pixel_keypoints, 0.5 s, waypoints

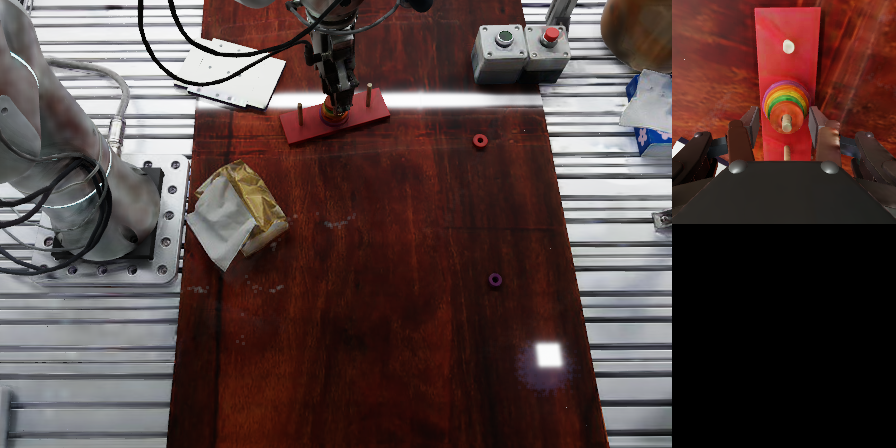R -2 -209 936, 1 38 93, 30 88 -36, 45. Camera 847, 0 -38 -93

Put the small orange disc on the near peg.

R498240500497302492501320508
